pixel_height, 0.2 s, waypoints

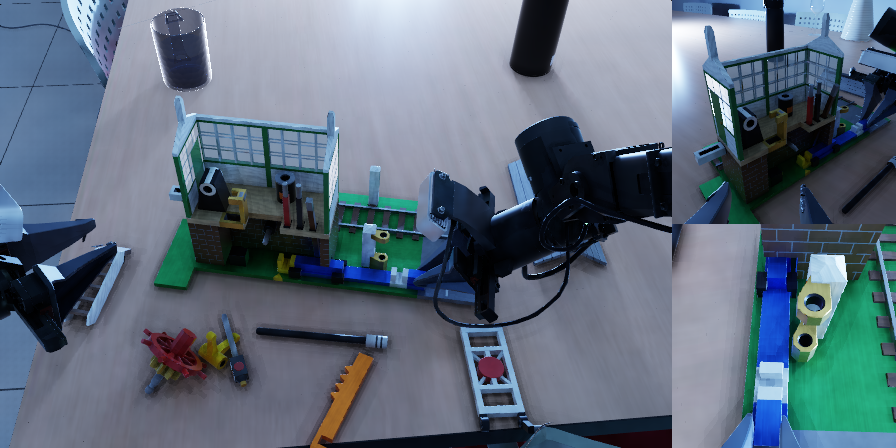R 100 574 483, -74 66 12, 17 1 99, 12. L -217 444 411, 72 10 68, 68 6 -73, 34. Camera 601, 0 72 70, 100 0 0

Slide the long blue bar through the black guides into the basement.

R421272028502500499488 L092241157500500500501
